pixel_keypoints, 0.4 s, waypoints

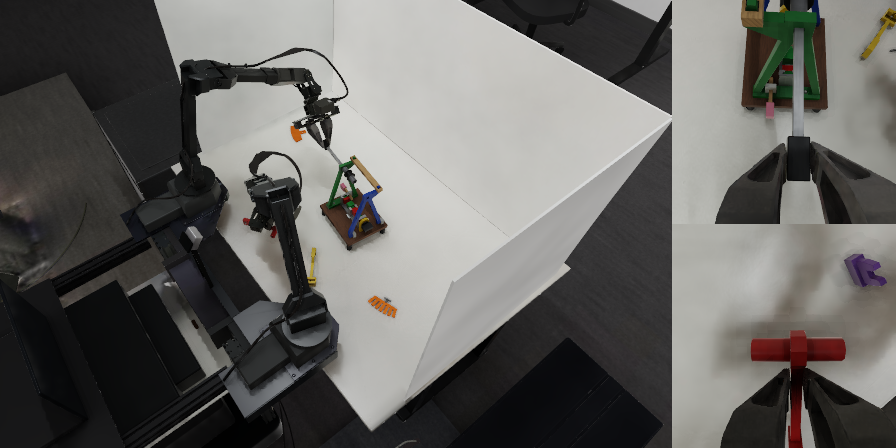R -214 7 1447, 2 60 80, -31 77 -56, 7. L -35 -254 1429, 32 89 31, -86 41 -30, 15. Camera 1231, 0 -58 -81

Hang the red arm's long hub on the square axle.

R428464498434496497431503501 L476324500486381502492377498
